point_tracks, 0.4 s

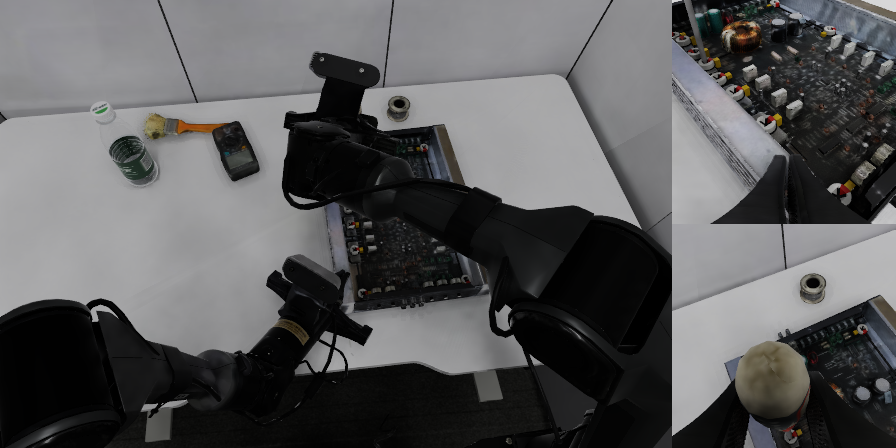R 19 -142 630, 18 -37 91, 96 26 -8, 28. L 7 86 682, 47 -45 76, 85 46 -25, 0. Camera 700, 0 -49 -87
0: (334.1, 139.9, 0.520)
1: (332.9, 119.1, 0.632)
2: (365.9, 127.4, 0.628)
10: (298.4, 329.3, 0.591)
11: (345.9, 283.3, 0.680)
12: (334.7, 276.9, 0.685)

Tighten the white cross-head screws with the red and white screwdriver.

0: (333.9, 136.8, 0.508)
1: (342.4, 116.0, 0.617)
2: (356.4, 119.6, 0.616)
10: (293.6, 337.1, 0.602)
11: (339.1, 296.0, 0.697)
12: (328.3, 289.4, 0.702)
